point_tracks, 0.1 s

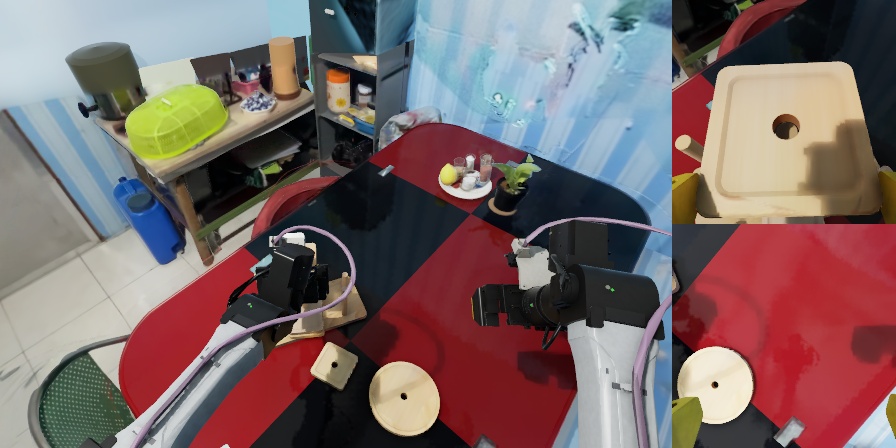R 304 148 610, 2 28 96, 100 2 -3, 94. L -85 101 744, 0 -20 98, 100 -4 0, 85. Camera 852, -3 -69 -72
0: (552.1, 305.4, 0.495)
1: (479.3, 309.0, 0.612)
2: (546.7, 310.7, 0.609)
10: (287.8, 294.8, 0.626)
11: (320.3, 271.5, 0.744)
12: (270.2, 273.4, 0.744)

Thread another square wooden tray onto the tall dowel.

0: (552.1, 305.3, 0.495)
1: (479.2, 308.9, 0.612)
2: (546.7, 310.6, 0.609)
10: (287.7, 294.6, 0.630)
11: (309.7, 270.6, 0.748)
12: (279.5, 272.4, 0.748)
